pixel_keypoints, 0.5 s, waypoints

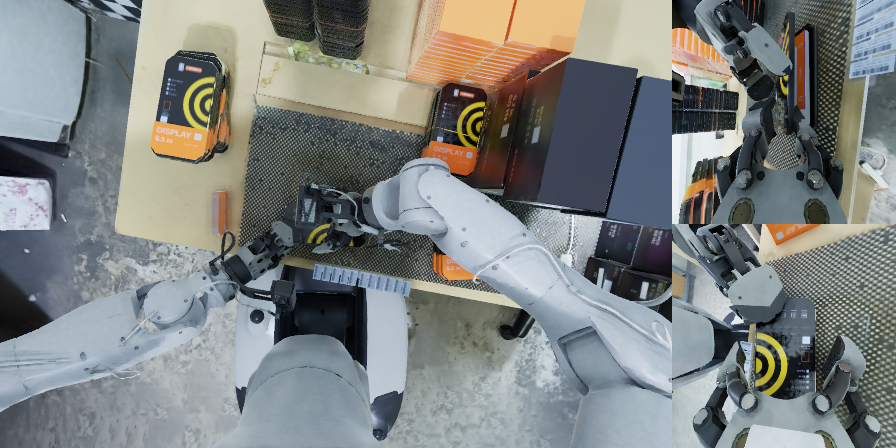R -39 -3 683, -72 16 68, 5 -96 28, 111. L -83 23 681, 76 -50 40, -4 59 81, 21. Camera 717, 0 11 -99

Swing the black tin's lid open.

R551531451496565492508460430 L406567500459524497458509504
